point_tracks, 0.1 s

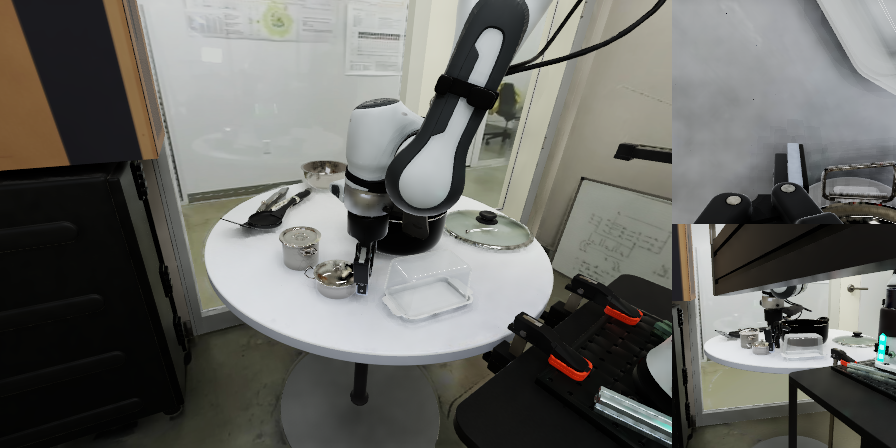R 58 113 660, 0 87 50, -22 49 -85, 54. Camera 423, 2 -90 -44
0: (367.4, 229.0, 0.601)
1: (367.0, 268.8, 0.692)
2: (361.7, 291.8, 0.629)

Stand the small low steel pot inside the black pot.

0: (367.8, 228.1, 0.599)
1: (367.3, 268.1, 0.690)
2: (362.1, 291.1, 0.628)
